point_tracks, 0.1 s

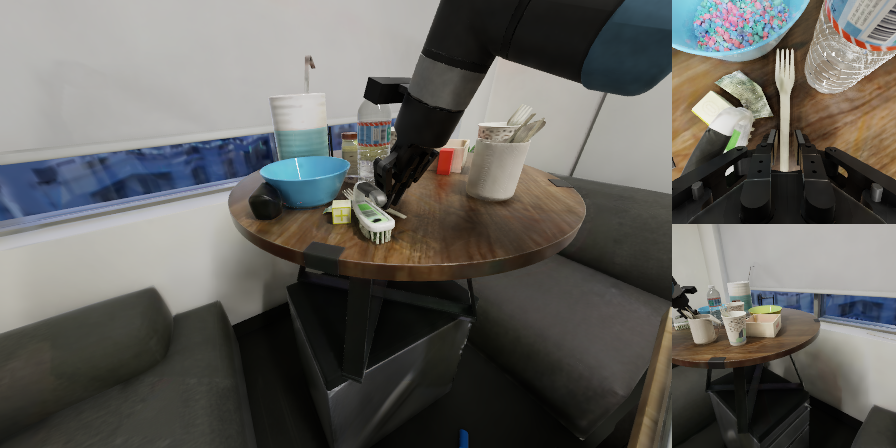R 94 -47 395, -19 69 70, 77 -33 54, 19. Camera 178, -5 -88 -47
0: (423.1, 127.0, 0.311)
1: (383.5, 199.6, 0.384)
2: (398.3, 193.4, 0.406)

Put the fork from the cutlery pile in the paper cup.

0: (421.6, 131.7, 0.315)
1: (382.5, 202.6, 0.388)
2: (397.3, 196.3, 0.409)
